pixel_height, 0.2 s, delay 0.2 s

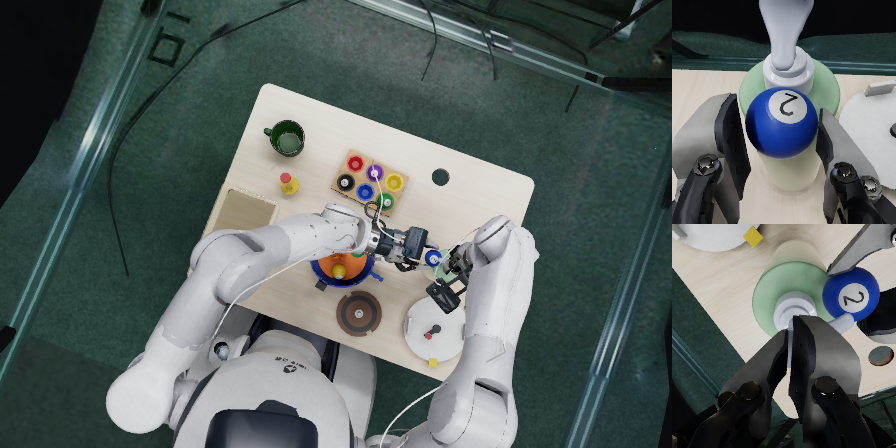R 265 1271 4, -19 97 -17, -64 0 77, 0. L 225 1326 28, 93 25 -27, -28 0 -96, 40. Camera 1535, 0 100 8, 100 0 0

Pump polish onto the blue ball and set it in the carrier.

R452269249499500501500 L432258208500500500460
